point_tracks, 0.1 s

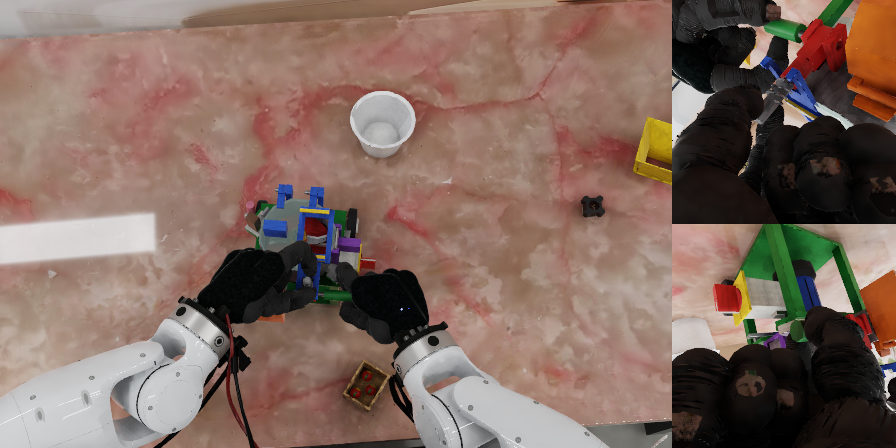R 6 94 1115, -80 6 60, -9 97 -21, 10, tips 19 -132 194, 12 -157 192, 8 -122 129, 21 -120 123, 32 -118 111. L -28 72 1057, 96 9 26, -3 -90 43, 11, tips -1 130 185, -5 157 187, -1 122 126, 9 123 120, 18 125 100. Camera 1214, 0 -35 -94
0: (416.5, 292.6, 1.043)
1: (341.8, 282.1, 1.118)
2: (339.8, 304.0, 1.112)
3: (0.019, -0.132, 0.194)
4: (0.012, -0.157, 0.192)
5: (0.008, -0.122, 0.129)
6: (0.021, -0.120, 0.123)
7: (0.032, -0.118, 0.111)
10: (221.3, 273.1, 1.026)
11: (314.1, 268.6, 1.063)
12: (314.6, 291.1, 1.050)
13: (-0.001, 0.130, 0.185)
14: (-0.005, 0.157, 0.187)
15: (-0.001, 0.122, 0.126)
16: (0.009, 0.123, 0.120)
17: (0.018, 0.125, 0.100)

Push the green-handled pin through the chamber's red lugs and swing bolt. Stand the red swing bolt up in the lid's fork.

0: (415.0, 293.3, 1.043)
1: (340.1, 285.5, 1.117)
2: (338.6, 302.0, 1.113)
10: (219.4, 272.2, 1.026)
11: (312.1, 266.1, 1.065)
12: (312.8, 290.7, 1.050)
13: (-0.001, 0.130, 0.184)
15: (-0.001, 0.122, 0.125)
